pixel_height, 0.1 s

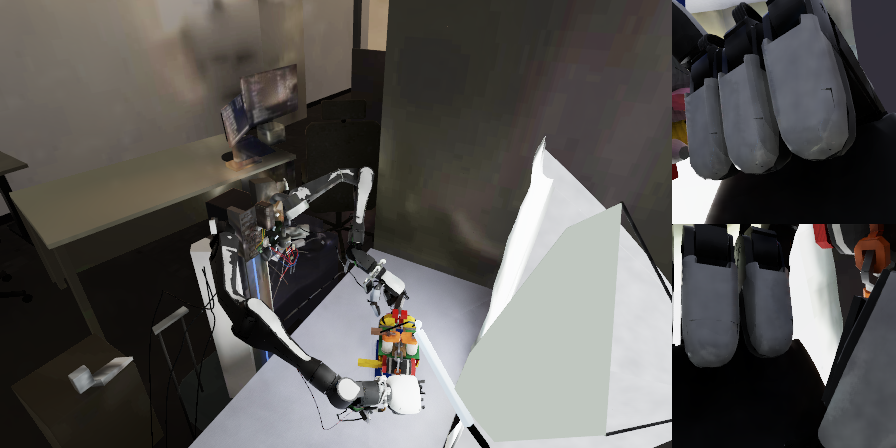R 167 973 695, 10 50 86, -99 -5 14, 47, tips 32 110 77, 35 38 82, 22 77 10, 38 76 -3, 52 74 -17. L 172 998 1003, -18 53 -83, 98 15 -11, 31, tips 32 -97 75, 33 -40 76, 21 -71 12, 35 -70 -1, 51 -70 -13. Camera 1092, 0 53 85, 100 0 0

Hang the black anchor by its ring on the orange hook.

R395391129499501499506t500499500i500501500m500500500r500500500 L385315093500500500505t500501500r500500500
